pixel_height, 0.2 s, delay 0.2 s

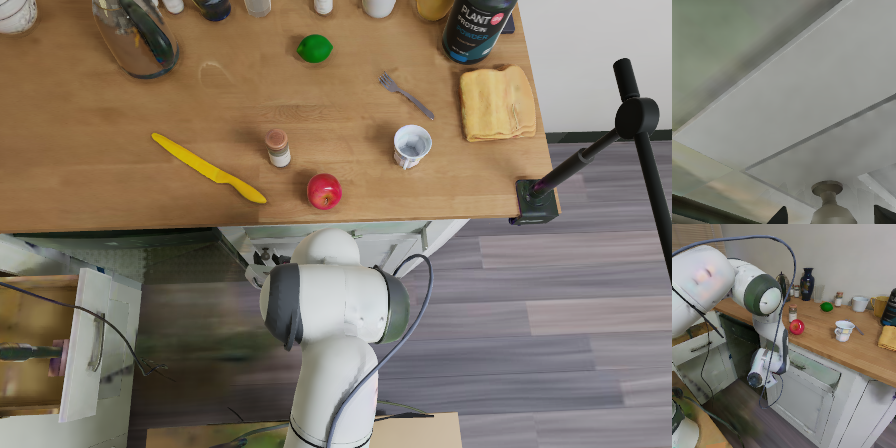R -185 1225 279, -49 58 65, 77 63 2, 53. Camera 1456, 2 95 30, 100 -2 0

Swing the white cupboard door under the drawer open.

R266257232501500499501
